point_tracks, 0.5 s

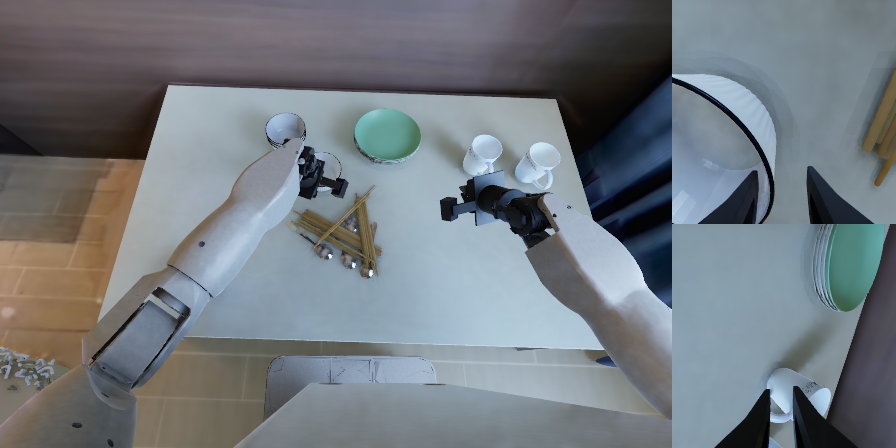R 293 -75 752, -19 -27 94, -19 -93 -31, 14. L -68 -100 899, 6 18 98, -34 93 -15, 30. Base. Head 0 67. Camera 841, 1 -39 -92
0: (500.4, 202.0, 0.639)
1: (465.9, 198.0, 0.757)
2: (464.9, 183.7, 0.747)
10: (303.7, 172.2, 0.781)
11: (307.5, 195.4, 0.895)
12: (313.9, 178.7, 0.903)
base: (0.000, 0.000, 0.000)
head: (0.000, 1.161)

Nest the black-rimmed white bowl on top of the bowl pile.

0: (500.4, 202.0, 0.639)
1: (465.9, 198.2, 0.758)
2: (464.9, 183.5, 0.747)
10: (305.4, 171.8, 0.781)
11: (308.9, 195.2, 0.895)
12: (315.5, 178.2, 0.902)
head: (0.000, 1.164)
